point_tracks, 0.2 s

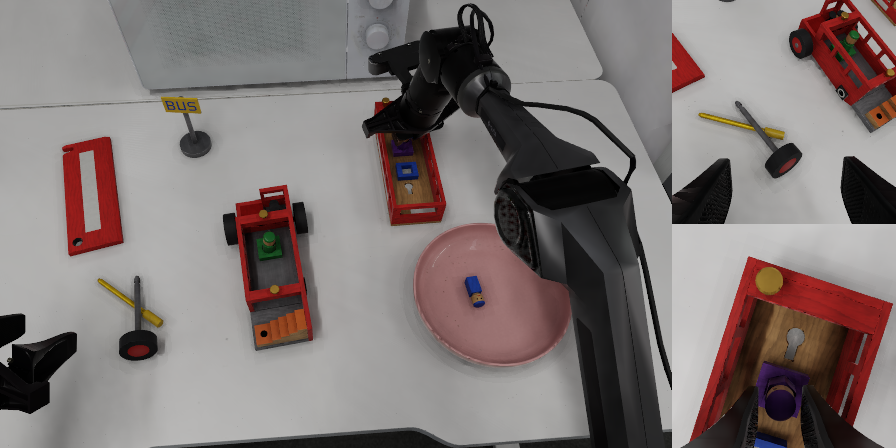R 109 -140 853, -11 27 96, 93 -32 20, 23. L -293 110 540, 36 -20 91, 92 22 -31, 59. Camera 693, 0 -53 -85
0: (426.4, 95.5, 0.738)
1: (393.3, 137.6, 0.849)
2: (418.1, 129.8, 0.857)
10: (-91.9, 394.3, 0.431)
11: (69.5, 347.6, 0.528)
12: (9.1, 324.4, 0.552)

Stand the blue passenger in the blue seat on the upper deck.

0: (426.6, 94.6, 0.736)
1: (391.1, 137.6, 0.846)
2: (420.4, 128.3, 0.856)
10: (-91.8, 394.0, 0.431)
11: (70.0, 347.4, 0.527)
12: (8.8, 324.0, 0.553)
